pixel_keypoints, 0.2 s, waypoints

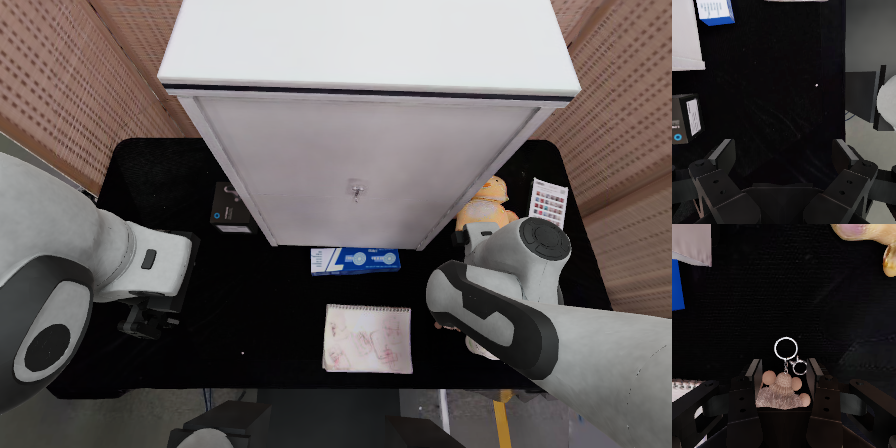R 287 141 723, -1 37 93, 100 -5 3, 40. L -251 108 487, 1 41 91, -8 91 -41, 85. Camera 797, 1 -37 -93

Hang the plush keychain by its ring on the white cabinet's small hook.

R635575549602591541629589541
